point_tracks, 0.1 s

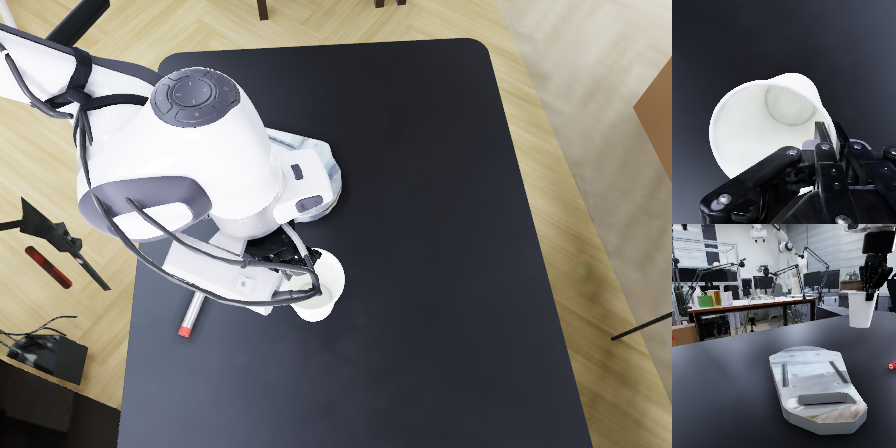R -69 63 727, 14 49 86, -88 -33 33, 6. Camera 836, 0 -45 -89
0: (263.7, 227.7, 0.624)
1: (294.4, 273.6, 0.723)
2: (278.0, 266.7, 0.732)

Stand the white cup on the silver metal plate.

0: (257.0, 226.3, 0.622)
1: (285.7, 272.0, 0.722)
2: (273.2, 266.7, 0.728)
